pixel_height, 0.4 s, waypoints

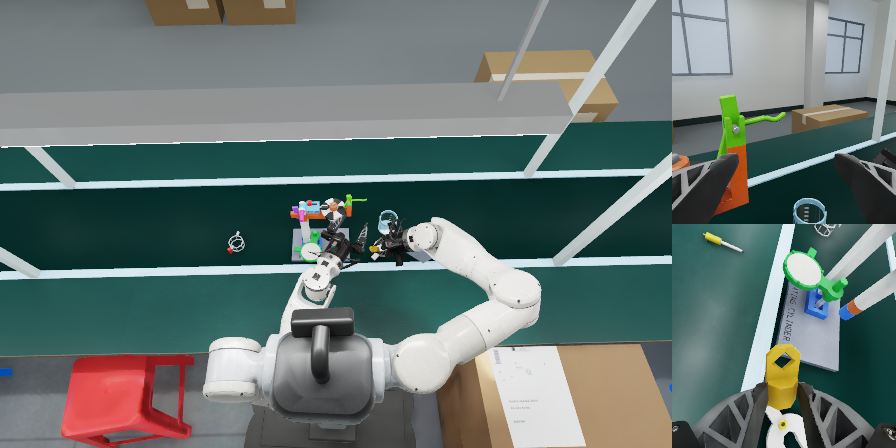R 137 1207 599, -60 78 19, -17 -36 92, 22. L 49 1082 634, 48 6 87, 87 0 -48, 70. Camera 1395, -1 86 50, 100 1 0

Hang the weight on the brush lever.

R380226253481518544478 L355222313500500501501
